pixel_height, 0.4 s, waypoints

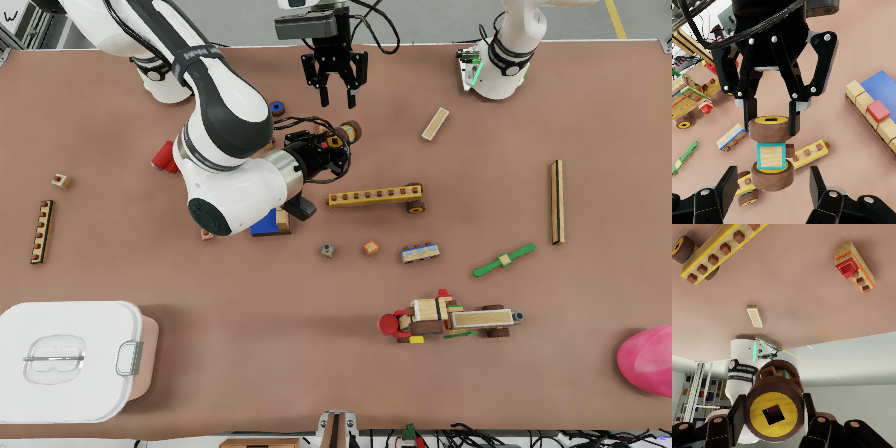R -13 635 427, 51 50 70, -83 6 56, 52. L -8 596 493, 9 81 -58, -85 37 38, 63. Camera 933, -2 94 35, 100 2 0

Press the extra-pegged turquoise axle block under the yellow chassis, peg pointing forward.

R337136307505501498461 L339103339499500500499
